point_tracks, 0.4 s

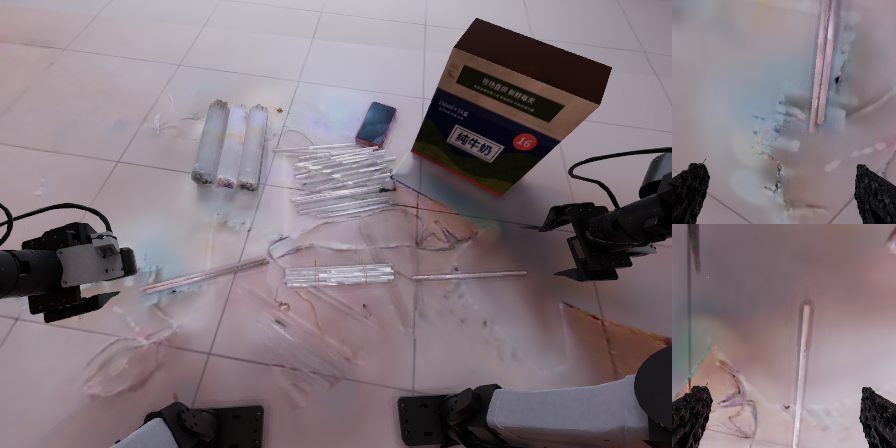R 414 50 505, -4 35 94, 6 94 -35, 85. L -388 76 450, 2 12 99, 27 95 -13, 85. Camera 590, 3 -42 -91
0: (621.2, 229.2, 0.393)
1: (545.7, 224.3, 0.523)
2: (564.9, 278.3, 0.486)
10: (20.4, 273.5, 0.330)
11: (110.8, 300.0, 0.443)
12: (100.8, 239.3, 0.456)

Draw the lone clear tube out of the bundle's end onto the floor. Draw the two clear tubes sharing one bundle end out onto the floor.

0: (621.0, 229.1, 0.393)
1: (545.4, 223.8, 0.523)
2: (564.5, 278.3, 0.487)
10: (23.7, 270.3, 0.335)
11: (110.9, 300.3, 0.445)
12: (101.5, 239.9, 0.462)
